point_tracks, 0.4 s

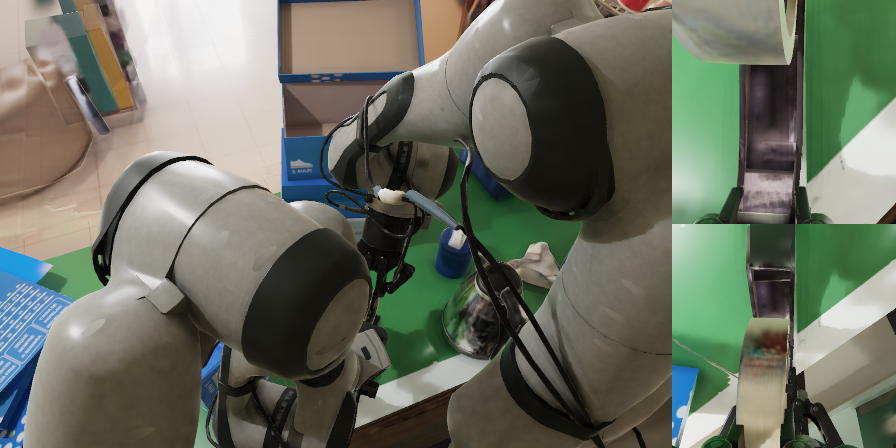R 56 135 923, -20 91 36, 92 31 -26, 21. L 16 295 963, 12 36 93, 93 29 -23, 32. Camera 1003, 0 -63 -78
0: (382.9, 239.1, 0.880)
1: (356.5, 295.3, 0.929)
2: (378.0, 303.2, 0.918)
10: (337.4, 375.7, 0.852)
11: (357.7, 386.0, 0.957)
12: (331.6, 375.9, 0.969)

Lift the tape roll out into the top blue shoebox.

0: (379.5, 223.7, 0.876)
1: (358.5, 282.9, 0.921)
2: (369.0, 286.7, 0.916)
10: (340.8, 376.2, 0.855)
11: (370.8, 391.8, 0.954)
12: (325.1, 373.8, 0.976)
